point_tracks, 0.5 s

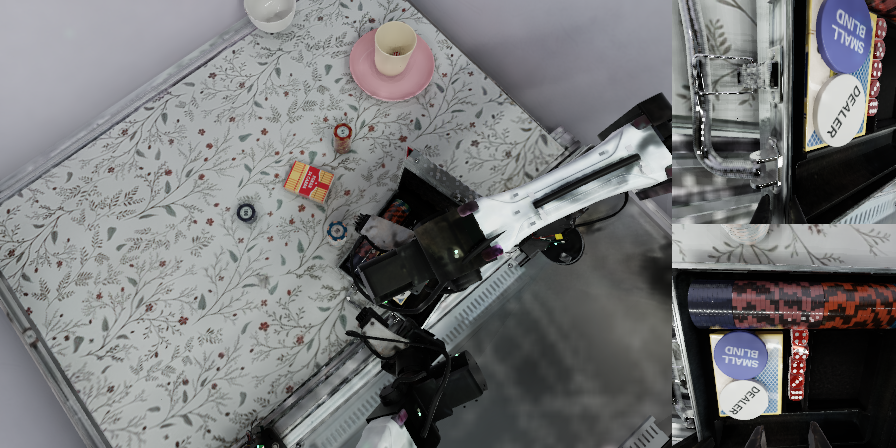R 125 61 652, -3 12 99, 56 -82 12, 23. L 140 196 698, 12 -37 92, 52 -77 -37, 11. Camera 759, 0 -23 -97
0: (423.5, 255.7, 0.533)
1: (399.0, 268.0, 0.650)
2: (411.9, 248.1, 0.655)
10: (414.1, 372.4, 0.587)
11: (414.0, 320.5, 0.692)
12: (404.3, 331.3, 0.704)

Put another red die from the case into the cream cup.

0: (446.1, 260.4, 0.574)
1: (416.7, 273.5, 0.688)
2: (429.4, 256.0, 0.695)
10: (414.0, 371.2, 0.592)
11: (412.2, 321.3, 0.699)
12: (406.0, 328.2, 0.706)
